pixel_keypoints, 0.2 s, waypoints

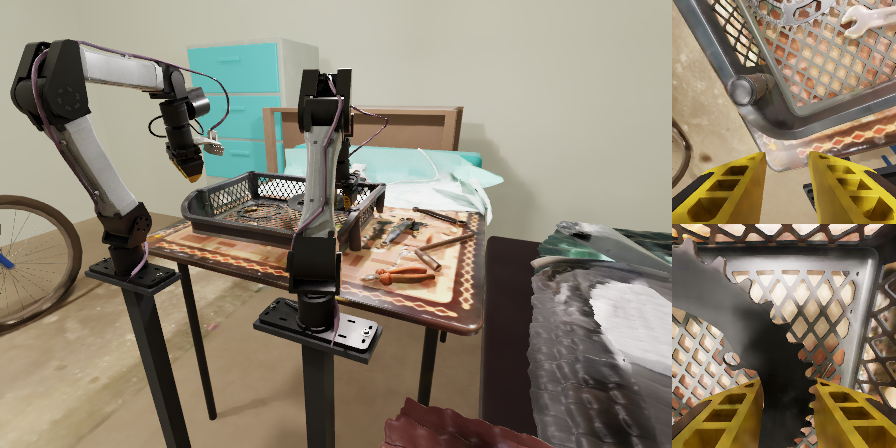R 14 -55 963, 4 87 49, 93 15 -35, 32. L -391 -128 891, -1 84 55, 66 41 -63, 31. Camera 373, -1 -93 -37

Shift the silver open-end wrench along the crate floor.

R503416503501474496508475508 L330355487349426497336416491
